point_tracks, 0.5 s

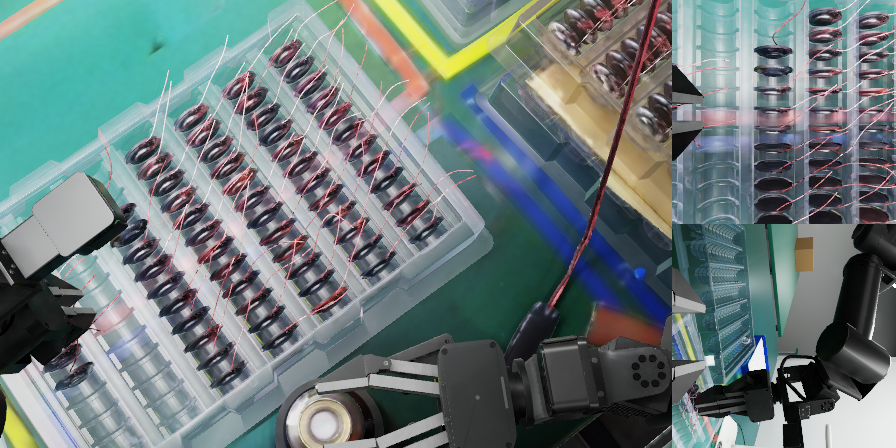R 1 139 695, -99 12 1, -12 -96 26, 36. L -225 73 816, 21 9 97, 59 78 -20, 13. Camera 884, 0 -26 -97
0: (503.8, 396.6, 0.694)
1: (342.5, 457.3, 0.688)
2: (333.1, 377.9, 0.702)
10: (-9.8, 309.9, 0.699)
11: (79.8, 326.9, 0.812)
12: (58.7, 295.4, 0.819)

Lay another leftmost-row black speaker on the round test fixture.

0: (503.8, 396.8, 0.694)
1: (342.5, 458.1, 0.687)
2: (333.1, 377.2, 0.702)
10: (-21.2, 362.9, 0.698)
11: (70.6, 372.9, 0.812)
12: (48.9, 340.5, 0.819)
